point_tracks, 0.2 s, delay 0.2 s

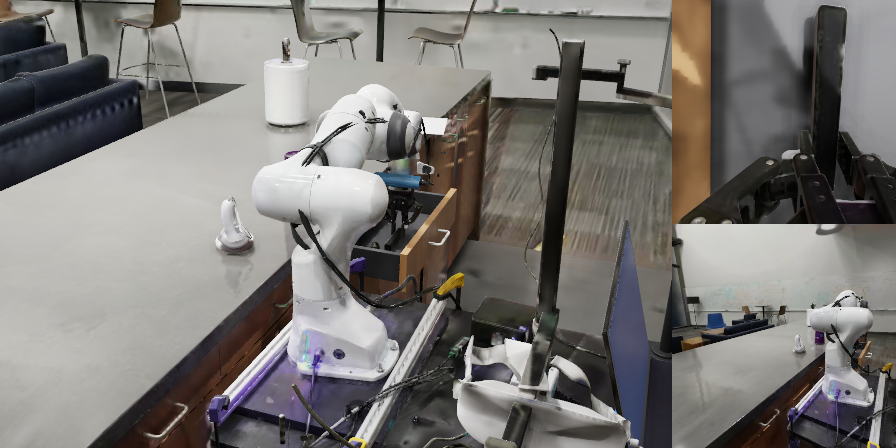R 179 23 2194, -6 98 20, -93 -13 35, 25. Camera 865, 0 -92 -39
0: (401.2, 190.9, 2.170)
1: (405.5, 233.0, 2.186)
2: (390.7, 231.0, 2.201)

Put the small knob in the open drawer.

0: (400.7, 190.6, 2.172)
1: (405.9, 233.0, 2.186)
2: (387.3, 230.0, 2.206)
